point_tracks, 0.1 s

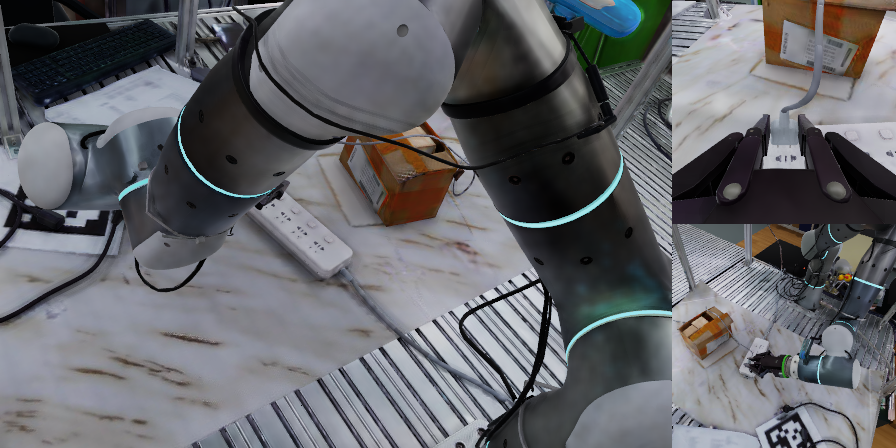R -104 -76 1066, 50 -2 86, 68 63 -38, 25. Camera 794, 23 -68 -70
0: (231.3, 177.2, 0.962)
1: (267.9, 172.4, 1.074)
2: (284.6, 188.1, 1.057)

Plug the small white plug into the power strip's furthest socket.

0: (231.1, 179.3, 0.959)
1: (271.7, 178.0, 1.068)
2: (279.2, 185.0, 1.060)
